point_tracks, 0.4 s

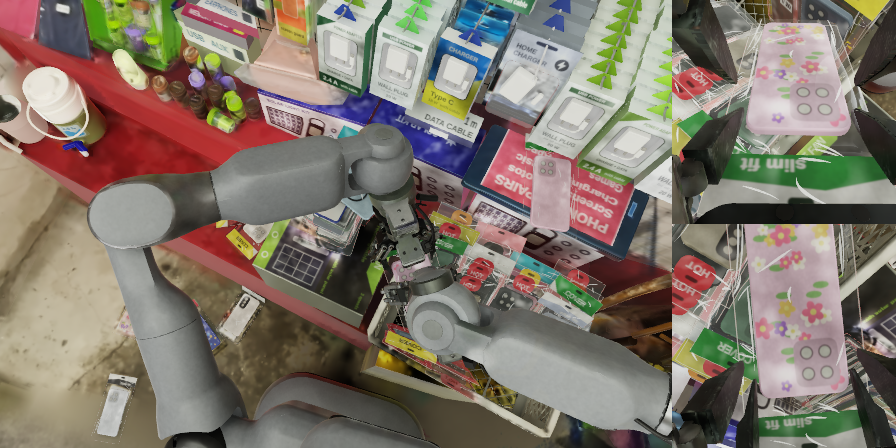R 157 102 916, 5 -7 100, -94 34 7, 88. L 147 79 924, 28 60 75, -94 34 8, 82. Camera 1392, 0 -32 -95
0: (424.7, 289.2, 0.797)
1: (442.5, 267.1, 0.912)
2: (390.0, 285.2, 0.920)
10: (400.1, 228.3, 0.834)
11: (386.2, 272.7, 0.928)
12: (435.2, 255.6, 0.920)

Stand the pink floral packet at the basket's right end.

0: (423.8, 288.1, 0.806)
1: (441.8, 266.8, 0.922)
2: (389.7, 284.5, 0.930)
10: (400.0, 228.4, 0.834)
11: (396.2, 269.3, 0.926)
12: (425.0, 259.3, 0.922)
